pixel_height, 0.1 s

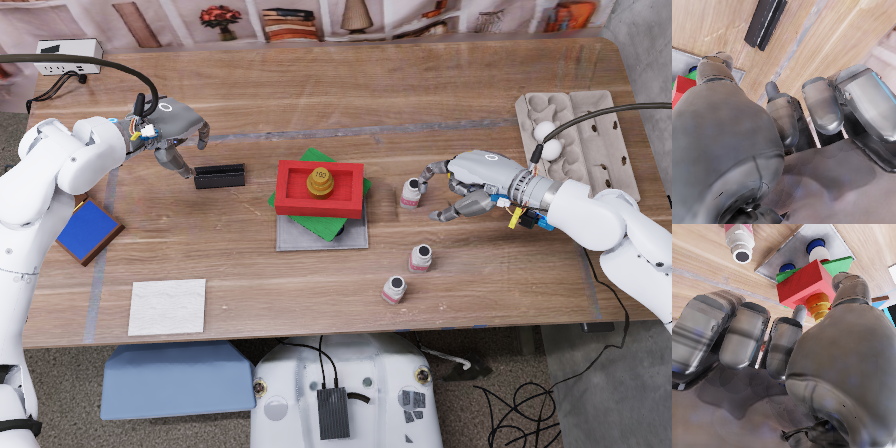R 167 821 373, -48 87 -13, 27 0 -96, 40, tips -53 -139 232, -49 -188 233, -19 -137 131, 1 -142 128, 18 -151 119. L -256 806 452, -19 98 1, 18 3 98, 44, tips -82 138 222, -82 192 223, -42 139 132, -21 145 131, -2 149 119. Camera 1036, 0 93 37, 100 0 0

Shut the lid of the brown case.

R431202216500500500502t500500500i500501500m500500500 L155160228500491505502t500501500i500499500m500500500
